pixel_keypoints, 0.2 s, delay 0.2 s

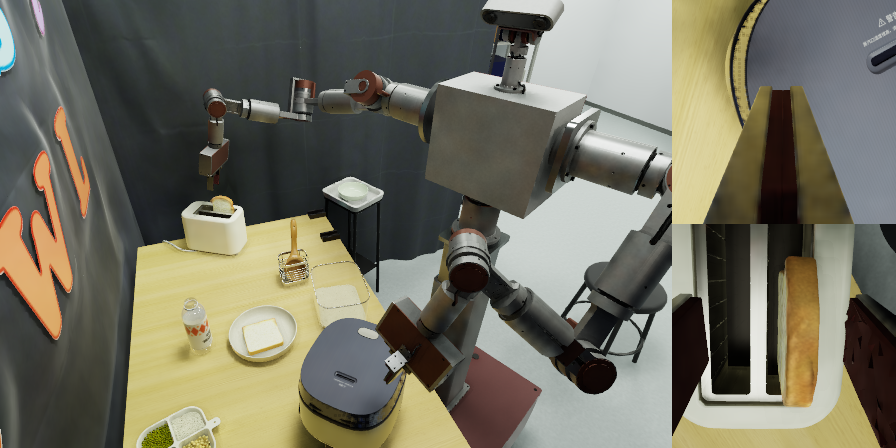R -460 -150 1520, -21 79 57, 19 -54 82, 42. L 111 307 816, -35 76 55, -60 -63 49, 0. Base. Camera 1010, 0 -83 -56

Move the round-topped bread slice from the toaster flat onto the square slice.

R382398505378444511384435504 L582674500 B500500499
